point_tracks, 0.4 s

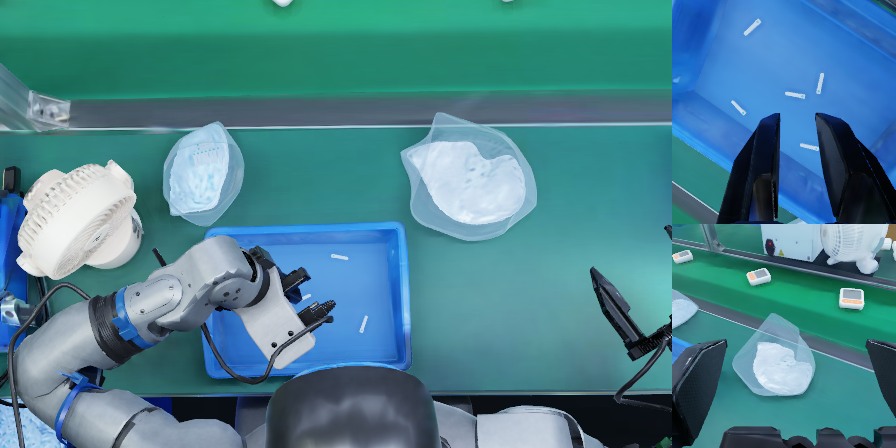R 283 31 711, -47 -77 44, 88 -46 14, 82. L -55 89 851, 32 28 90, -81 57 11, 20. Camera 971, 0 -19 -98
0: (725.5, 365.8, 0.658)
1: (592.0, 282.2, 0.704)
2: (681.5, 232.1, 0.718)
10: (240.2, 279.7, 0.742)
11: (272.4, 312.9, 0.853)
12: (301.1, 292.9, 0.848)

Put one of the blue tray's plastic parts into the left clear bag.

10: (281.0, 288.3, 0.800)
11: (278.0, 317.0, 0.913)
12: (307.6, 303.6, 0.916)
